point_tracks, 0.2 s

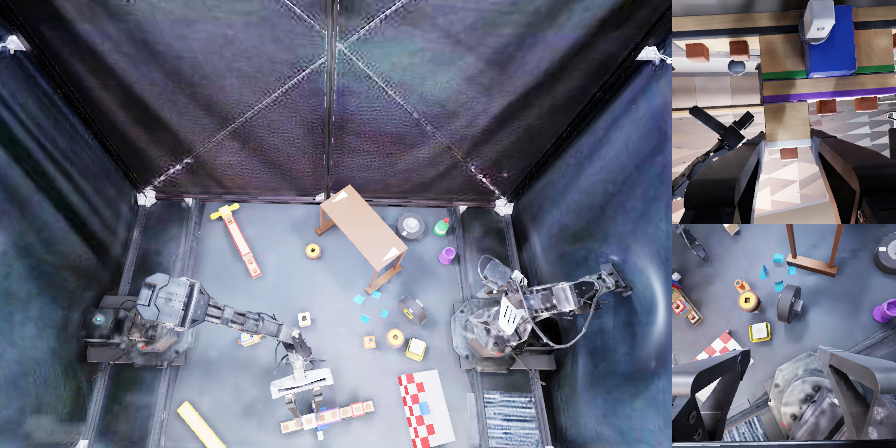R 339 198 1014, -54 24 80, 48 -69 53, 61. L -67 484 1043, 19 98 9, 97 -20 13, 31. Camera 1245, 3 -42 -91
0: (522.0, 301.8, 0.918)
1: (471.8, 319.9, 0.993)
2: (482.1, 293.0, 1.036)
10: (299.4, 374.0, 1.031)
11: (319.0, 417.1, 1.046)
12: (298.9, 422.4, 1.040)

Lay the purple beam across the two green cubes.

0: (520.8, 301.6, 0.913)
1: (471.1, 320.2, 0.989)
2: (481.4, 293.0, 1.032)
10: (299.1, 373.9, 1.034)
11: (323.7, 415.4, 1.051)
12: (293.1, 423.4, 1.041)
